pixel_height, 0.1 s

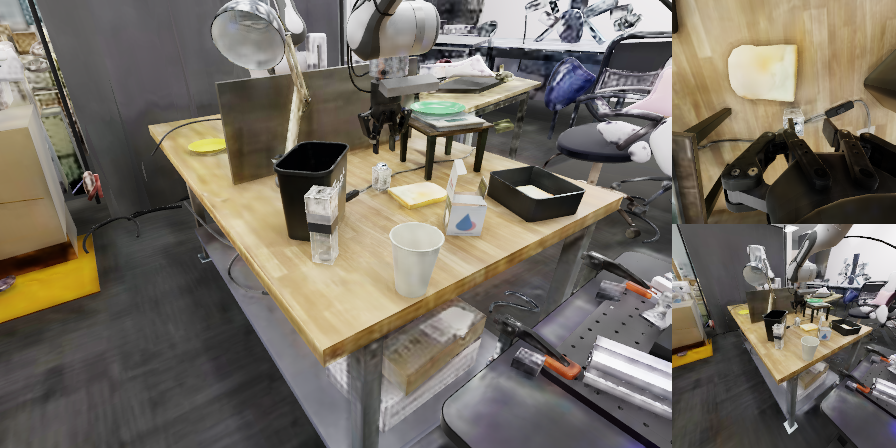R 114 315 927, 0 100 0, -92 0 -40, 43. Camera 444, -1 50 87, 100 3 0

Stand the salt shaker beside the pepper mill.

R383148123499500501499
